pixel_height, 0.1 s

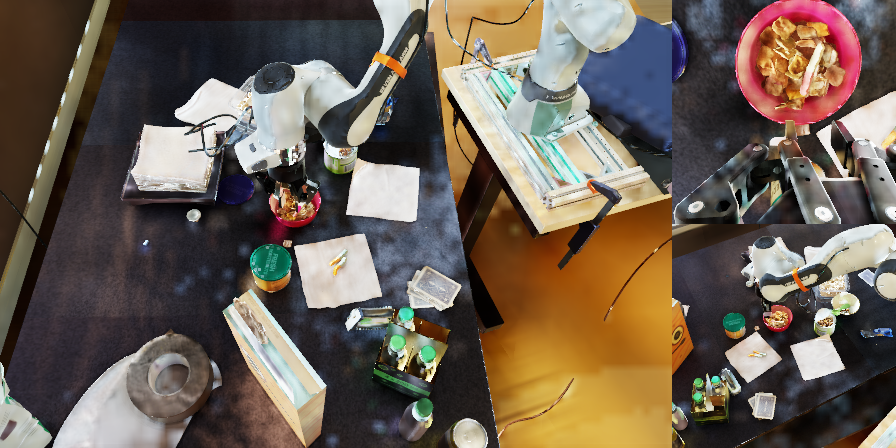R -91 914 646, 1 100 -2, 94 -1 -33, 34. Camera 1016, 1 84 54, 100 -1 0

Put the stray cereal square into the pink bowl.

R285212099503490500501
